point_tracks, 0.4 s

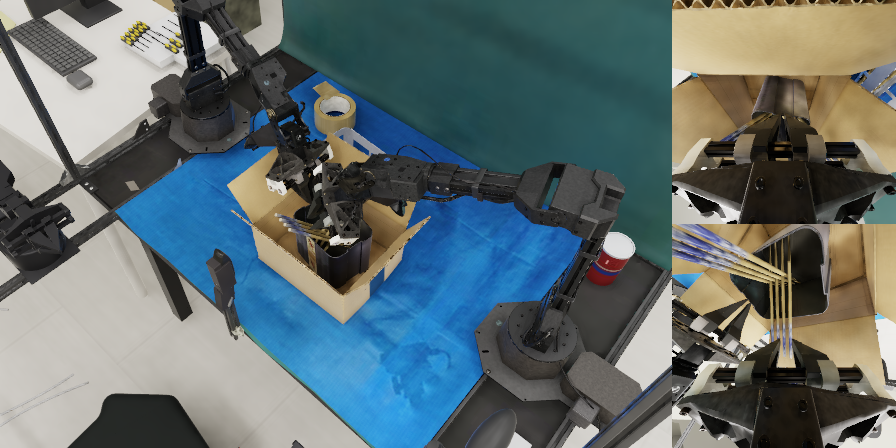R -40 -6 1115, -50 40 77, 23 92 -33, 15. L -56 -56 1222, 22 78 59, 65 -56 50, 0. Camera 1074, 0 -61 -79
0: (347.4, 193.3, 1.023)
1: (313.3, 212.5, 1.121)
2: (317.1, 229.2, 1.109)
10: (294.8, 148.8, 1.151)
11: (312.7, 194.9, 1.227)
12: (306.3, 200.1, 1.217)

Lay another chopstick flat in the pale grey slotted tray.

0: (346.8, 194.5, 1.025)
1: (313.1, 213.8, 1.123)
2: (317.2, 230.7, 1.111)
10: (295.4, 150.1, 1.154)
11: (312.4, 195.7, 1.232)
12: (306.0, 200.8, 1.222)
